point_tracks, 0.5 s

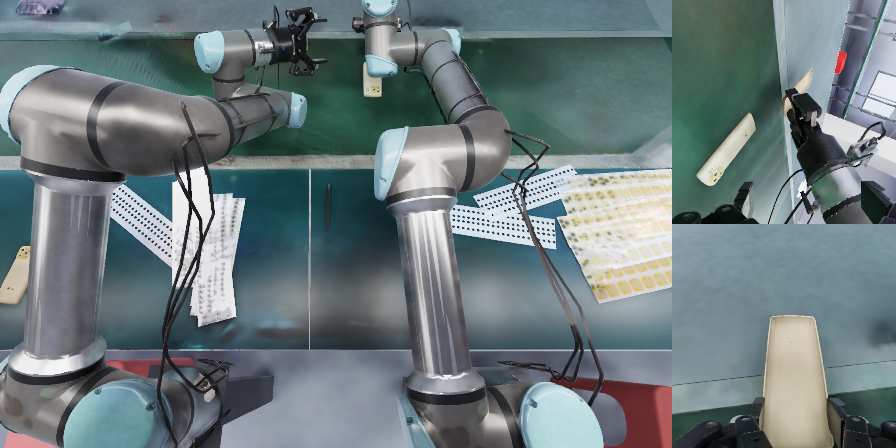R 123 -588 1041, 9 -29 95, 99 12 -6, 54. L -27 -467 864, 79 -36 50, 2 -80 -60, 87. Camera 769, -1 -39 -92
0: (377.2, 21.5, 0.927)
1: (364.1, 31.6, 1.043)
2: (388.2, 33.7, 1.039)
10: (284.6, 45.1, 0.805)
11: (325.3, 16.1, 0.832)
12: (325.4, 63.6, 0.897)

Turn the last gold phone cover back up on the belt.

0: (377.4, 20.9, 0.923)
1: (369.8, 31.0, 1.038)
2: (380.7, 32.5, 1.037)
10: (284.6, 45.2, 0.805)
11: (325.4, 16.1, 0.832)
12: (325.4, 63.6, 0.897)
